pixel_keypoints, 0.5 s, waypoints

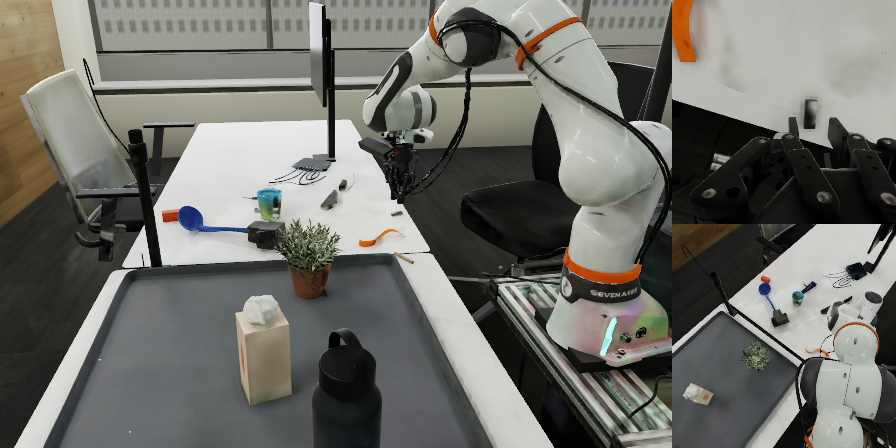R 178 -76 1530, 0 92 39, -42 -36 84, 34. Camera 593, 0 -92 -40

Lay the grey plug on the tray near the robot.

R562416511565479514556471509
